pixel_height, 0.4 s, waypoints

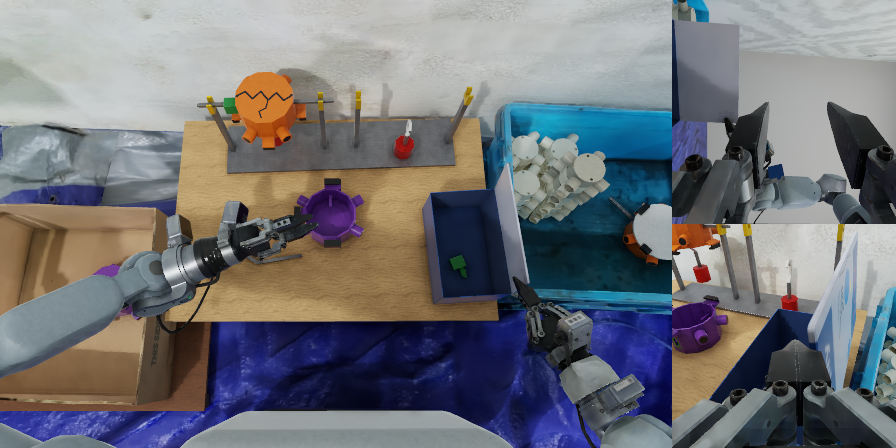R 297 809 135, -38 31 87, 92 1 40, 0. L -56 738 221, 94 -17 29, -19 -98 6, 38. Camera 1184, -2 96 28, 100 2 0

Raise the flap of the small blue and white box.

R554278376502501499500 L309222446500500500499
